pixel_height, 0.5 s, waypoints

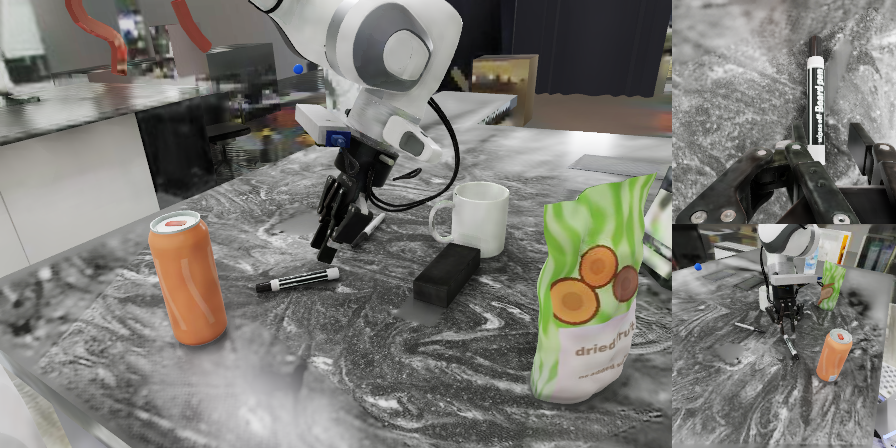R -42 313 586, -49 86 -13, -26 0 96, 37. Camera 365, -3 43 90, 100 8 0

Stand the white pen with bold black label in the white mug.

R325273011500500500499
